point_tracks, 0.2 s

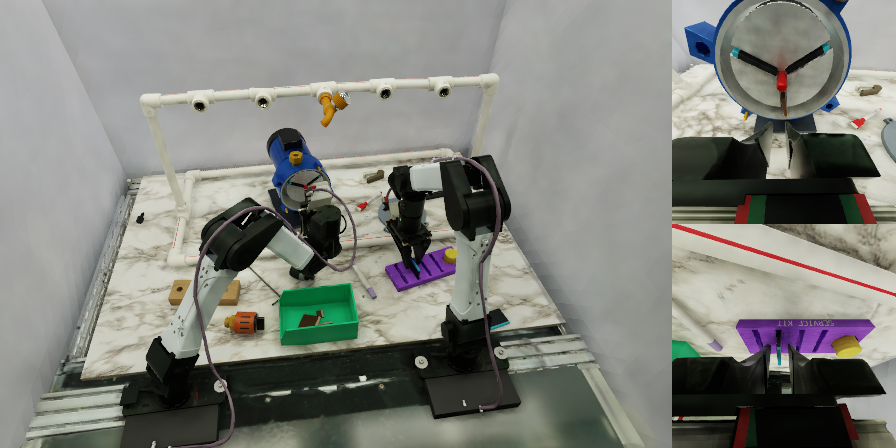R 198 91 1115, 0 72 69, 93 -25 26, 24. L -78 -34 1169, -33 -64 69, 94 -21 26, 19. Camera 886, 0 -72 -70
0: (417.4, 225.6, 1.033)
1: (404.1, 260.9, 1.110)
2: (418.9, 256.3, 1.121)
10: (321.1, 240.8, 1.086)
11: (314.3, 210.0, 1.174)
12: (300.7, 212.9, 1.164)

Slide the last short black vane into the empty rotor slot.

0: (417.4, 225.6, 1.032)
1: (403.9, 260.9, 1.109)
2: (418.9, 256.3, 1.121)
10: (322.7, 238.7, 1.089)
11: (315.7, 207.8, 1.175)
12: (302.3, 211.0, 1.166)
